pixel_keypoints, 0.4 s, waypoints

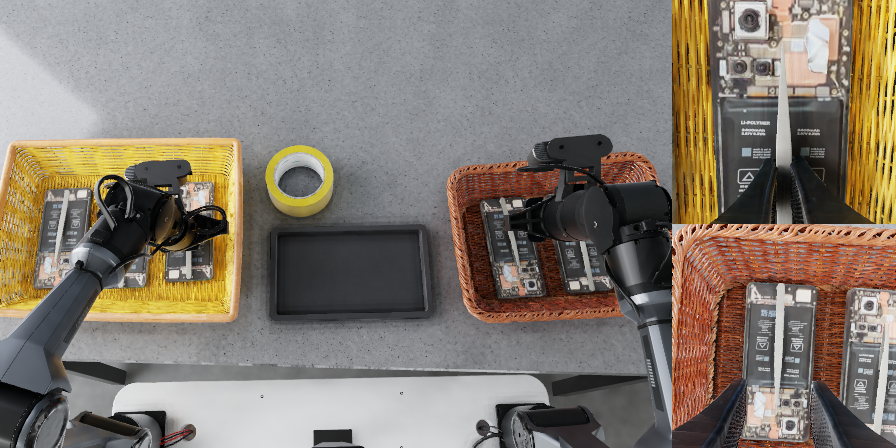R 279 -9 768, -3 1 100, 99 -10 3, 34. L -227 19 870, -3 15 99, 100 -6 4, 8. Camera 861, 1 -35 -94

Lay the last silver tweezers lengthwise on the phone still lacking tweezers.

R745487500683493500725488500 L333503500371518501335521500
